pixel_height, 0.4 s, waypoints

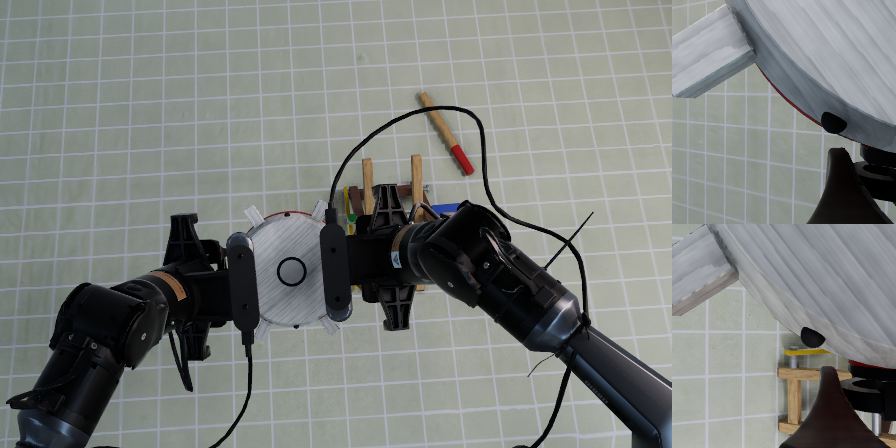R 29 856 301, -35 90 27, -8 -32 94, 36. L -122 855 286, 29 83 48, 8 48 -88, 37. Camera 1074, 0 93 37, 100 0 0

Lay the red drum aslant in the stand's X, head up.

R447175250538499504464 L308188251538500501463
